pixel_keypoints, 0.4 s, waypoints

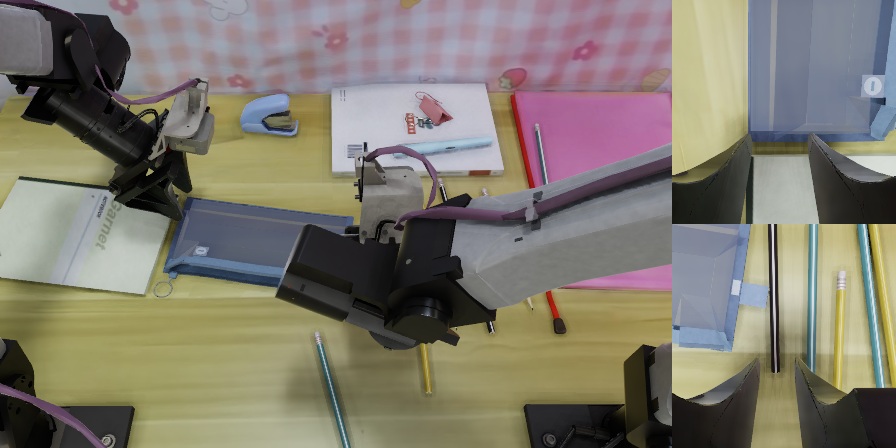R 48 73 631, -3 -18 98, 100 -4 2, 26. L -197 -33 700, 64 50 59, -11 81 -57, 42. Camera 590, 0 -58 -82

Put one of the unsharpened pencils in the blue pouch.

R551652532521602527557598527 L266408519339519514353464516
